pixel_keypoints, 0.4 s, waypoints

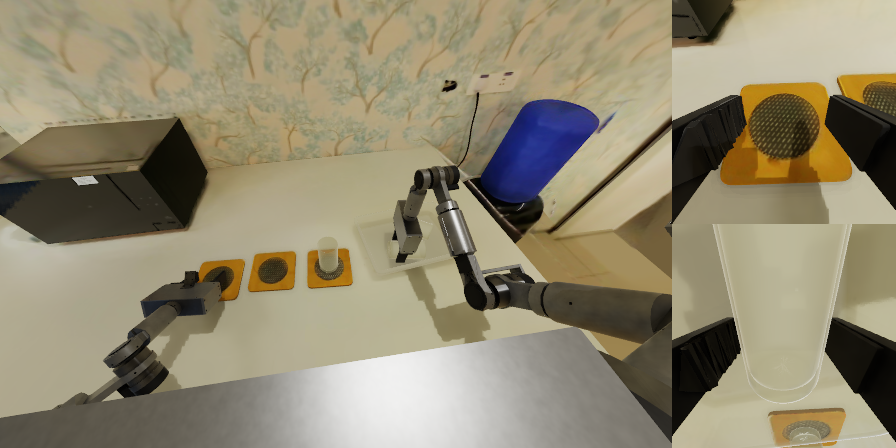R 213 85 779, 1 66 75, -1 75 -66, 72. L -382 161 687, -4 -21 98, 100 -4 3, 72. Base. Head -8 49. Camera 683, -1 -66 -75

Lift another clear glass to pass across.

R569505505560526495563552515 L350611500389578500358581500 B500500500 E500500
